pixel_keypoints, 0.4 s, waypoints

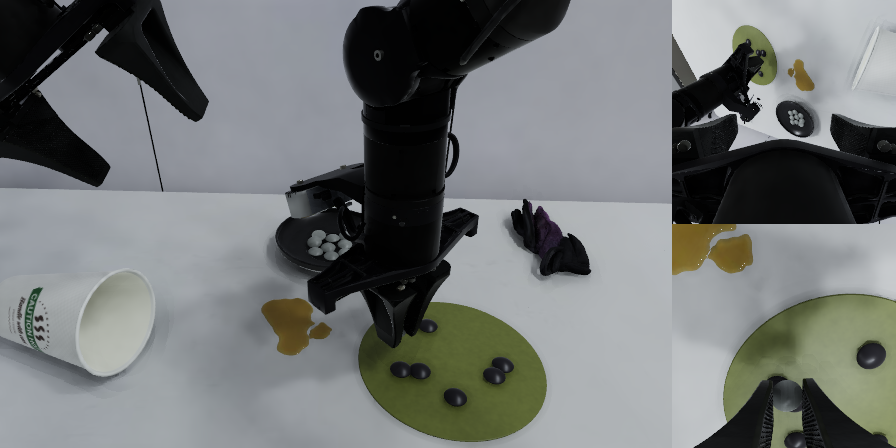R 50 85 436, 2 87 50, 77 -33 54, 15. L -137 -62 360, 58 57 58, -81 36 46, 100. Camera 337, 1 -86 -52

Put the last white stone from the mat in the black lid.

R566450487546653493570632486 L139154500254419500363306500
